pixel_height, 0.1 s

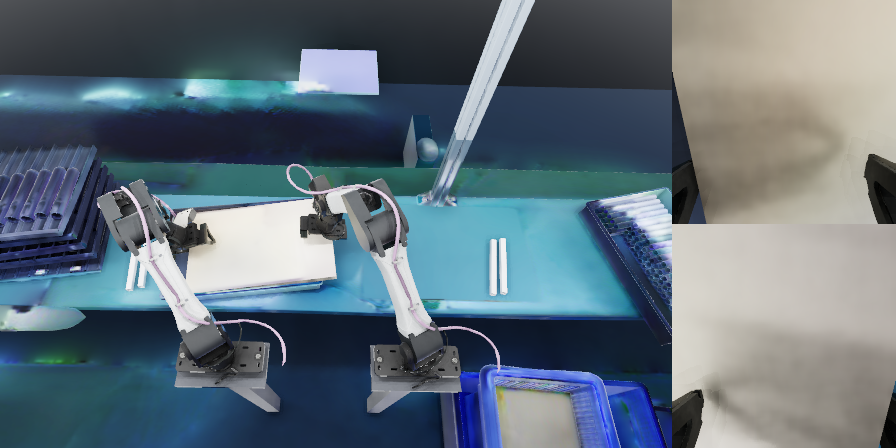R -37 1055 577, -24 97 7, 97 24 9, 90. L -413 1074 554, 36 92 17, 92 -38 11, 90. Camera 1141, 1 86 51, 100 -2 0

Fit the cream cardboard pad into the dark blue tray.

R310233091504501501500 L185243091503499507499
